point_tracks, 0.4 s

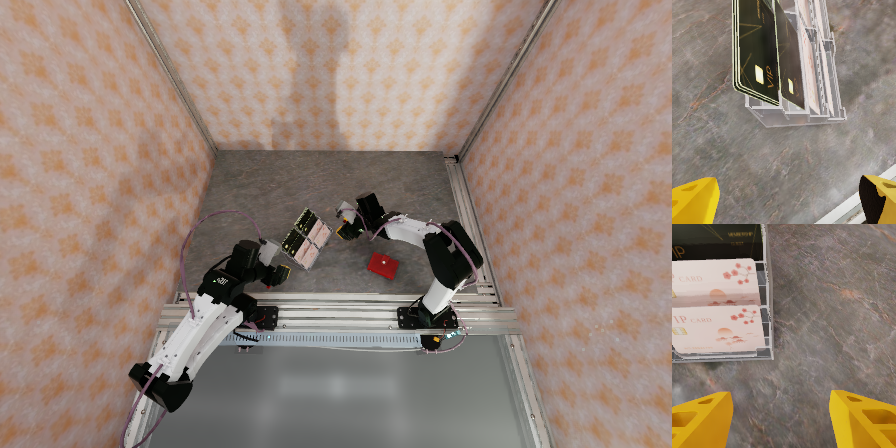R 29 4 996, -61 6 79, 48 -77 43, 52. L -202 134 880, 38 -7 92, 85 40 -33, 76. Camera 953, 0 -49 -87
0: (365.6, 223.0, 0.901)
1: (339.1, 232.3, 0.980)
2: (347.9, 217.8, 1.011)
10: (251.7, 272.3, 0.769)
11: (287.3, 270.4, 0.864)
12: (265.1, 257.5, 0.896)

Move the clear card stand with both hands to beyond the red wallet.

0: (364.8, 222.8, 0.899)
1: (338.2, 232.4, 0.978)
2: (346.6, 218.0, 1.008)
10: (251.7, 273.1, 0.770)
11: (287.5, 271.4, 0.863)
12: (265.6, 258.7, 0.896)
